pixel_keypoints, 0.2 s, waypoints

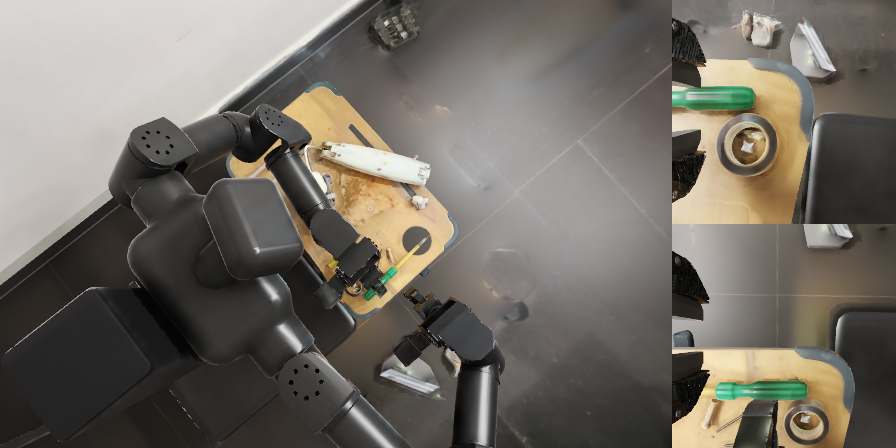R 202 196 1338, -14 -3 99, -65 -75 -12, 25. L 91 151 1396, 19 31 93, -67 -65 36, 34. Camera 1460, 0 -12 -99

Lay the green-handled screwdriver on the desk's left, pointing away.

R595631500587629500574605500 L531569502530573503546597500
